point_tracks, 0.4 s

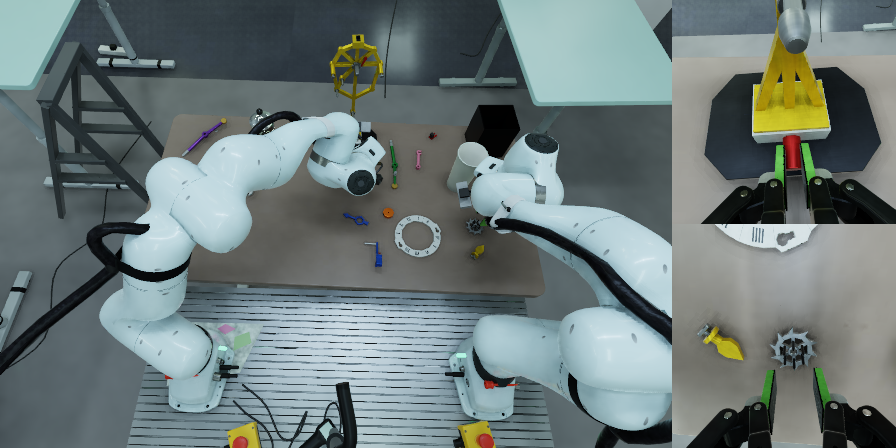R 430 -21 1109, -2 44 90, -7 -89 44, 38. L 52 -242 1250, -3 -41 91, 100 -2 3, 17. Camera 1050, 1 -44 -90
0: (500.2, 195.6, 1.001)
1: (485.9, 225.5, 1.096)
2: (481.1, 208.0, 1.122)
10: (354.7, 159.7, 1.140)
11: (357.3, 150.4, 1.250)
12: (346.2, 150.6, 1.249)

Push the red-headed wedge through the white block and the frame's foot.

10: (354.6, 159.0, 1.144)
11: (363.5, 149.2, 1.254)
12: (339.9, 149.7, 1.252)
